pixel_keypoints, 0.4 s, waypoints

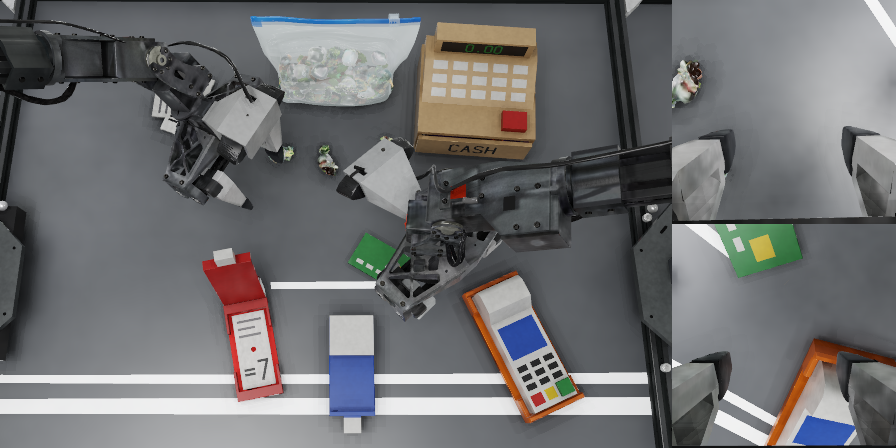R 116 61 768, 10 38 92, 74 -64 18, 59. L -90 -54 806, 46 49 74, -51 83 -24, 61. Camera 826, -1 -28 -96

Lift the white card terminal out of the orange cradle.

R701583470648665474713614469 L431404507465532505502444507
